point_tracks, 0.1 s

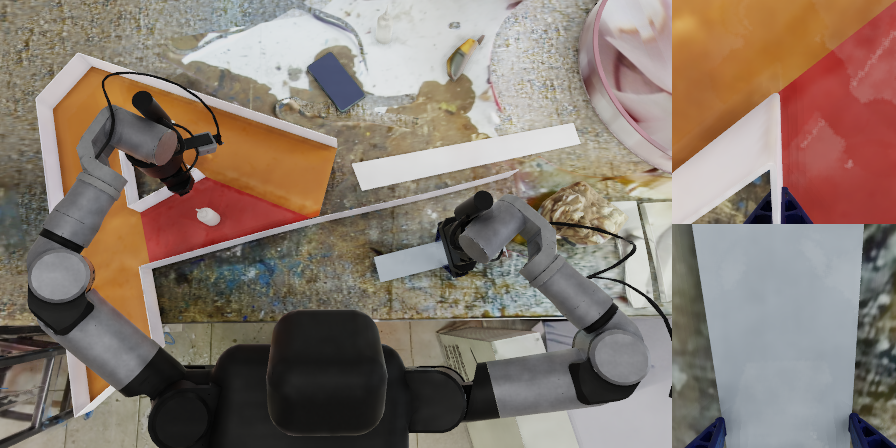R 252 69 1046, -4 20 98, 24 95 -18, 60. L -352 -101 1035, 2 17 98, 50 85 -16, 3. Camera 1068, 4 -18 -98
0: (458.1, 245.5, 0.928)
1: (437.6, 236.8, 1.053)
2: (447.3, 269.6, 1.038)
10: (165.0, 165.4, 0.917)
11: (187.9, 185.1, 1.033)
12: (183.6, 177.0, 1.036)

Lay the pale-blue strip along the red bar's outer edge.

0: (459.0, 244.2, 0.921)
1: (439.2, 238.0, 1.045)
2: (447.0, 264.6, 1.034)
10: (164.9, 165.4, 0.917)
11: (187.6, 184.6, 1.033)
12: (183.9, 177.5, 1.036)
